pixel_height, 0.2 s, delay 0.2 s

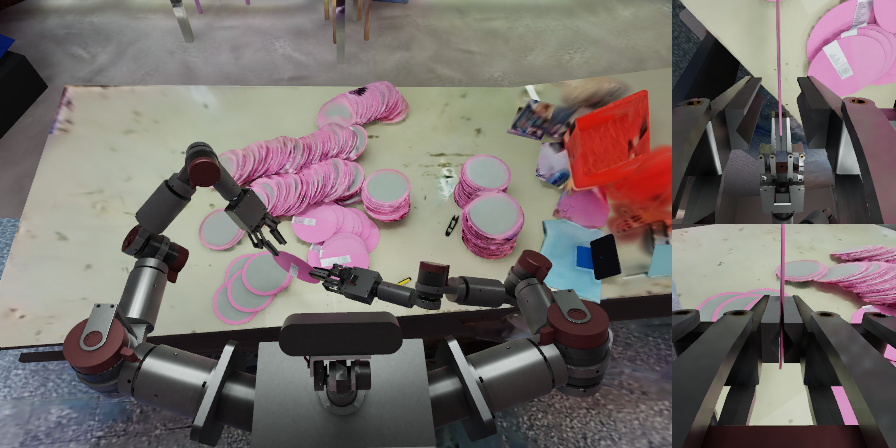R -76 1081 494, -81 40 42, 46 0 89, 2. L -184 1021 551, 41 89 -21, 46 0 89, 26. Camera 1267, -1 85 52, 100 2 0

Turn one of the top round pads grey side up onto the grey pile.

R316273184499500501498 L283252224499500501474
